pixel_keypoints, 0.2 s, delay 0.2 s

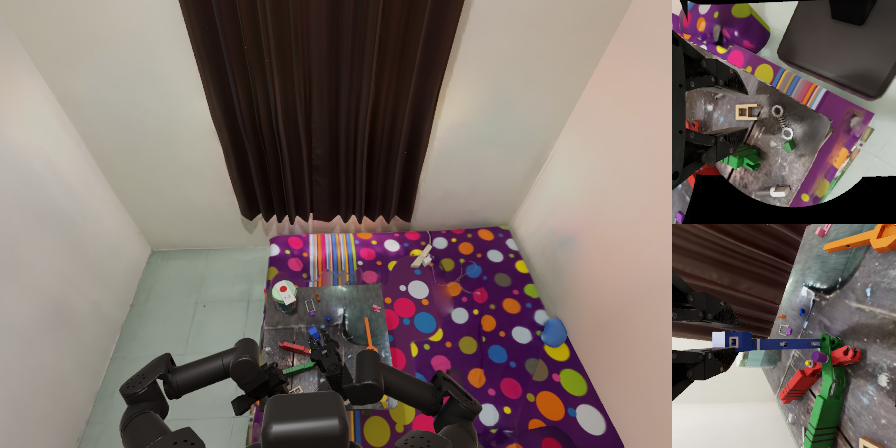R -69 385 1175, -28 -21 94, -88 44 -17, 27. L -162 577 1179, 20 52 83, -51 -66 55, 45. Camera 1335, 2 -65 -76

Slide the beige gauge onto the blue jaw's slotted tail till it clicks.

R489697500483665498477669502 L443746523450738523459767519
